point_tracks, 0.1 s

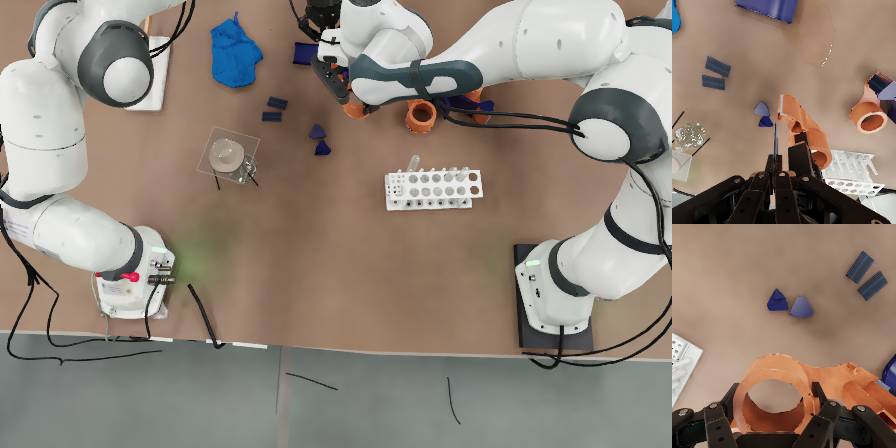R 53 -309 1113, 0 26 97, -56 -80 21, 78. L -16 -401 1039, 8 64 76, 98 -20 6, 3. Camera 1154, -1 -25 -97
0: (360.0, 71.1, 0.997)
1: (369.0, 114.2, 1.103)
2: (346.4, 85.0, 1.124)
10: (323.8, -2.6, 0.947)
11: (334.1, 49.6, 1.040)
12: (324.4, 51.4, 1.038)

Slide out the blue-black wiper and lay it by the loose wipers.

0: (360.0, 71.0, 0.997)
1: (364.3, 108.3, 1.107)
2: (350.8, 90.8, 1.120)
10: (320.2, -2.8, 0.944)
11: (329.9, 50.2, 1.035)
12: (321.5, 51.9, 1.033)
